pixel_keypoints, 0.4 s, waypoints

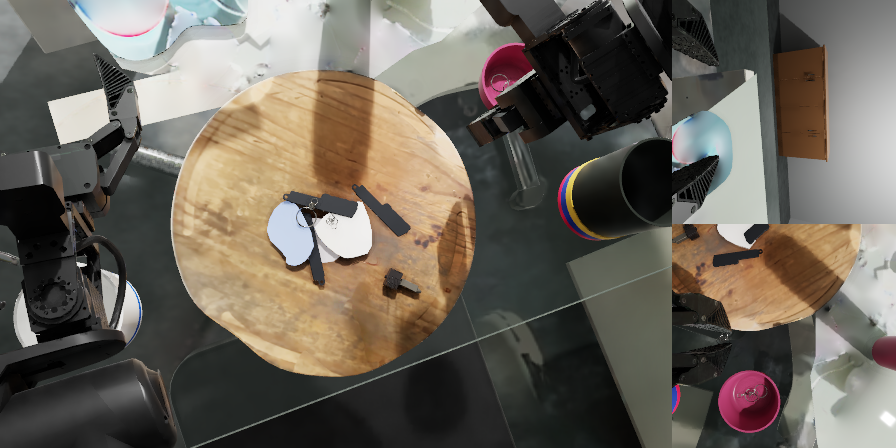R 175 -117 815, -21 5 98, 79 -58 20, 13. L -271 -159 640, -24 -91 33, 97 -19 18, 95. Camera 867, 15 -12 -98

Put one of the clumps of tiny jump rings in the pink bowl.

R737244541677290537690278534
